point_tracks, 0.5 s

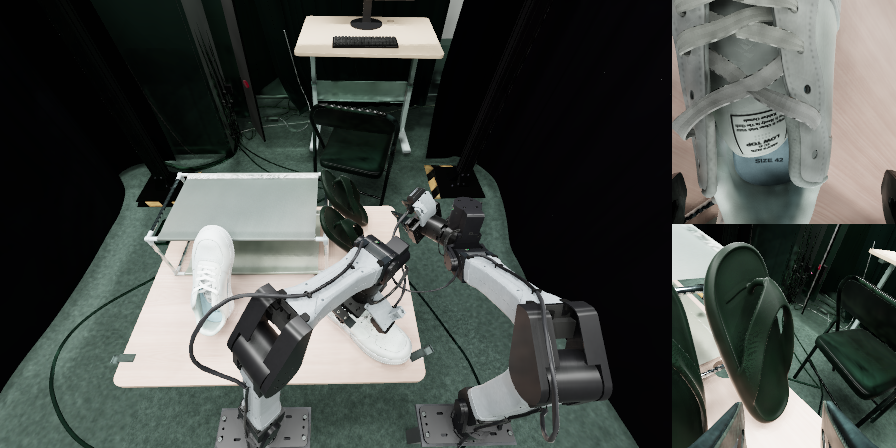R 173 -40 771, -62 -46 63, 68 -71 16, 39. L 44 204 732, -17 56 81, -65 56 -52, 98. Camera 816, 0 -63 -78
0: (439.0, 230.0, 0.695)
1: (393.6, 216.7, 0.767)
2: (407.9, 201.2, 0.776)
10: (365.2, 286.3, 0.634)
11: (338.4, 321.3, 0.702)
12: (367.2, 288.7, 0.762)

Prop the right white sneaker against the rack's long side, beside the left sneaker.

0: (439.0, 230.0, 0.695)
1: (393.6, 216.7, 0.766)
2: (407.9, 201.1, 0.776)
10: (366.7, 292.7, 0.658)
11: (341.9, 325.7, 0.728)
12: (369.3, 292.7, 0.787)
